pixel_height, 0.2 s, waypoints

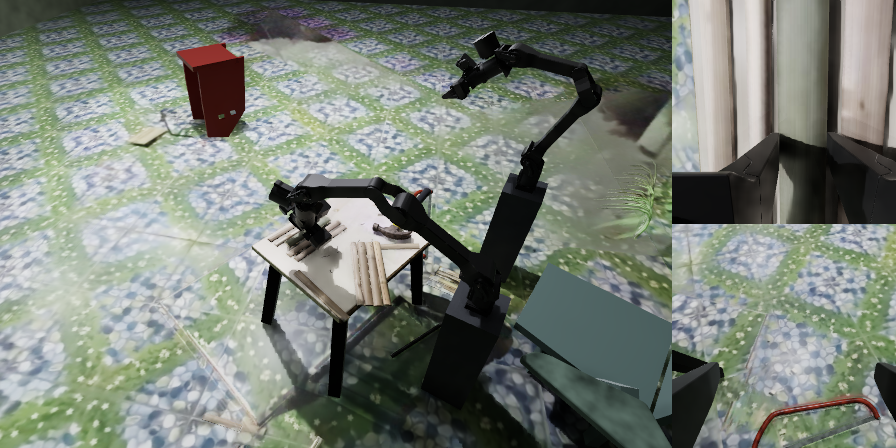R 404 573 1334, -66 65 39, 50 -1 87, 86. L -100 841 888, -9 92 38, 66 34 -67, 24. Camera 862, 0 67 74, 100 0 0

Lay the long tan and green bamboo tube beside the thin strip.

R449091289500500500500 L305232019500500500513
